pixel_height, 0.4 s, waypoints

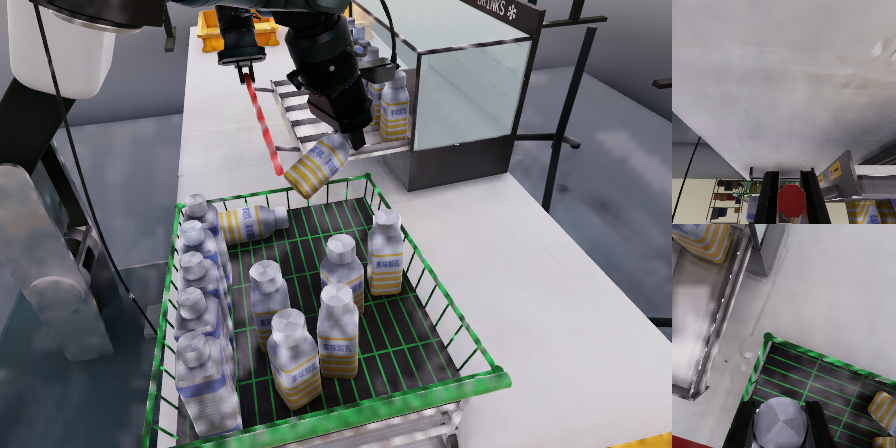R 10 365 675, 24 96 16, 56 0 -83, 36. L -239 445 1133, 15 82 -55, 96 0 27, 15. Camera 575, -2 63 77, 100 3 0

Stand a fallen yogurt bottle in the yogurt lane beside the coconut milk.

R348114240531505452464 L247079130500500500485
